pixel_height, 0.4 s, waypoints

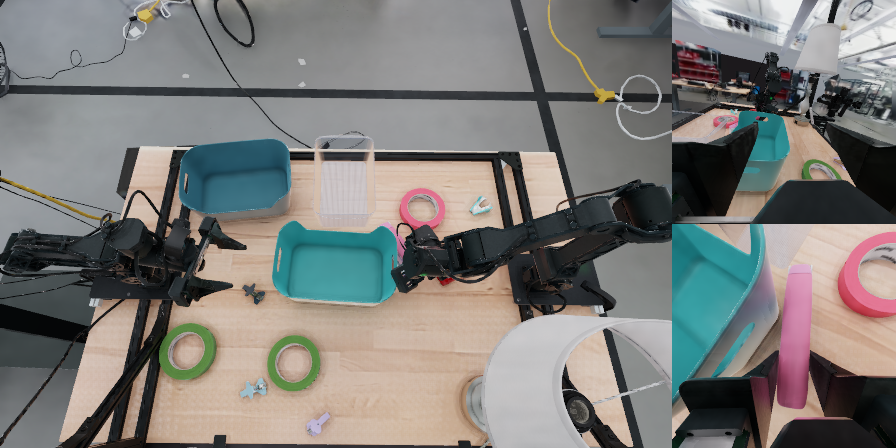R 177 858 277, -33 90 28, 84 15 52, 31. L -203 701 225, 99 -4 -17, -17 -17 -97, 80. Camera 922, 0 91 41, 100 0 0

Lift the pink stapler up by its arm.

R415260083500500500469
